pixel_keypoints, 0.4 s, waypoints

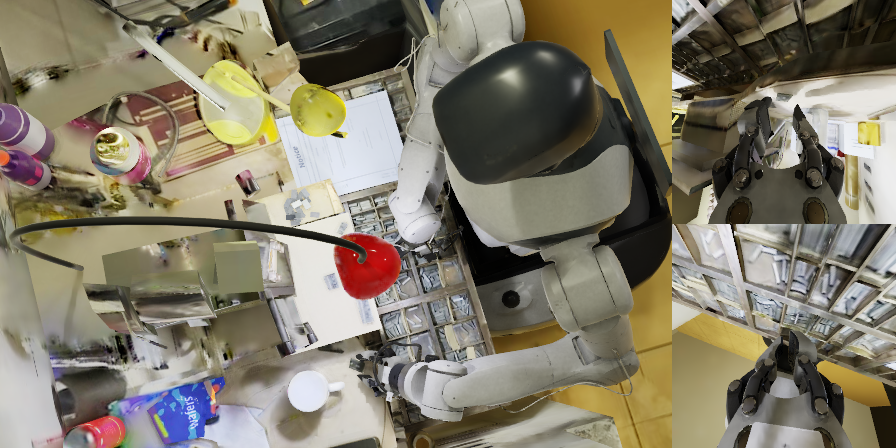R 203 63 1892, 19 36 91, -44 -80 41, 7. L 61 301 1749, -57 -4 82, -14 99 -6, 26. Camera 1805, 0 -16 -99

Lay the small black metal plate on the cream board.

R584514500591547501587536499 L561732511524729511528701511
